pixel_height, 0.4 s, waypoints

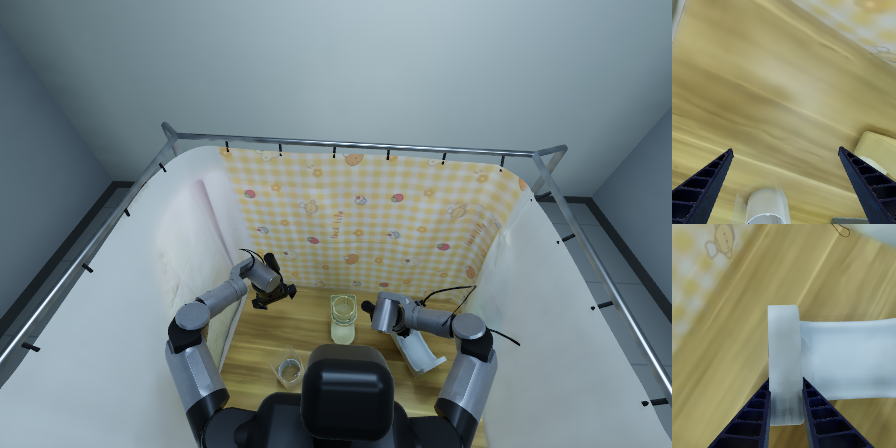R 271 1143 481, 44 86 26, 43 5 -90, 27. L -222 1113 560, 6 98 18, 92 -12 36, 103. Camera 1278, 0 75 66, 100 -1 0

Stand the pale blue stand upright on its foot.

R401317175522505505480 L285314177496493507501
